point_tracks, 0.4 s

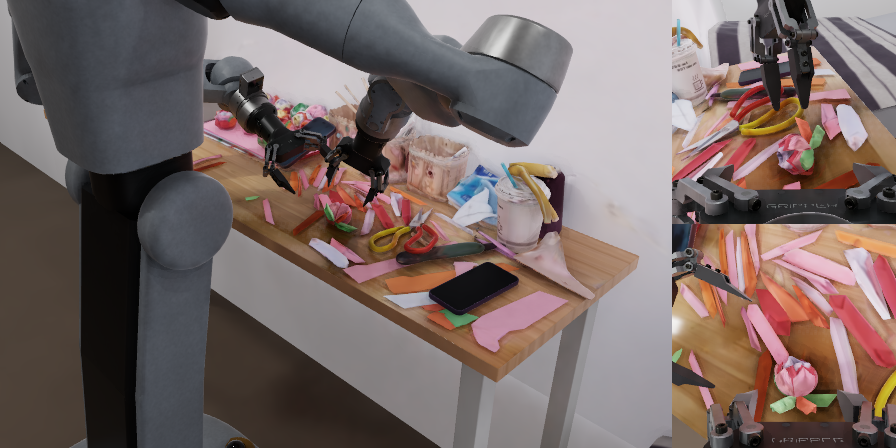R 20 -55 1286, -24 56 79, 86 50 -9, 69. L -34 -80 1354, 61 70 -38, -79 45 -42, 101. Camera 662, 0 -87 -49
0: (366.1, 149.7, 1.191)
1: (325.9, 180.8, 1.289)
2: (369.1, 205.5, 1.282)
10: (280.4, 139.4, 1.400)
11: (291.1, 195.4, 1.329)
12: (343.0, 167.5, 1.380)

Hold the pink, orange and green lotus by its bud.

0: (364.3, 157.3, 1.212)
1: (326.1, 189.5, 1.308)
2: (364.3, 211.6, 1.301)
10: (280.4, 139.5, 1.401)
11: (291.0, 195.5, 1.329)
12: (343.0, 167.5, 1.380)
